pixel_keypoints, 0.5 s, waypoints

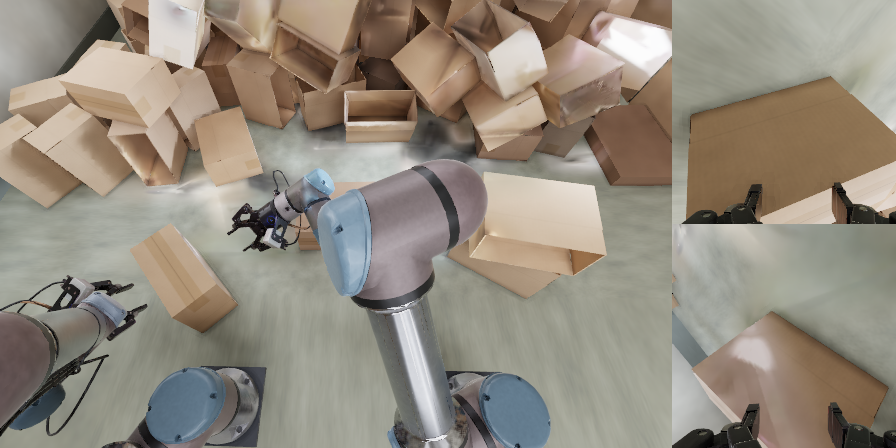R -278 47 898, -80 50 35, 59 76 26, 58. L -505 185 792, 39 -17 90, -58 -81 10, 59. Camera 960, -4 -51 -86

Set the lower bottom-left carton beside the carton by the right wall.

R514454375465481364489510395 L291569354343551384352592356
